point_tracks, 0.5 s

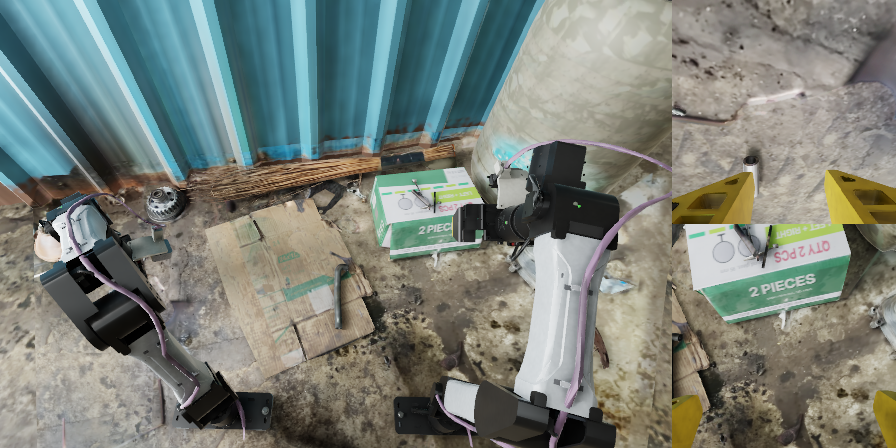R 284 8 652, -1 8 100, 100 3 0, 94. L -465 119 829, -1 54 84, 53 72 -45, 38. Camera 855, 3 -56 -82
0: (524.8, 222.8, 0.533)
1: (458.8, 227.2, 0.652)
2: (520.6, 229.1, 0.653)
10: (110.9, 250.1, 0.729)
11: (141.1, 284.4, 0.816)
12: (134.4, 265.2, 0.842)

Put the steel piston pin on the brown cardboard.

10: (86.7, 255.3, 0.750)
11: (118.6, 289.0, 0.836)
12: (115.3, 268.9, 0.865)
